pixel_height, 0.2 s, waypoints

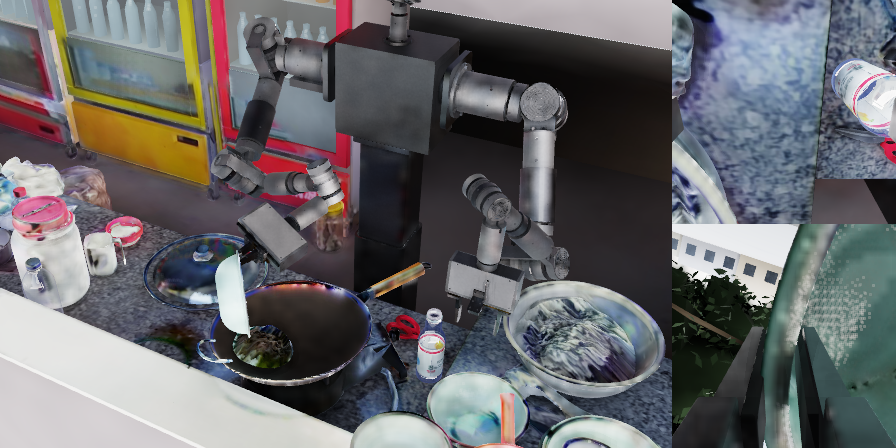R -229 1029 1350, -74 17 -65, 67 32 -67, 9. L 309 1124 1261, -3 100 -1, -89 -2 46, 80. Camera 1381, 0 56 83, 100 0 0

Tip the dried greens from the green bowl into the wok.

R232262355500500501491 L477323257500500500500
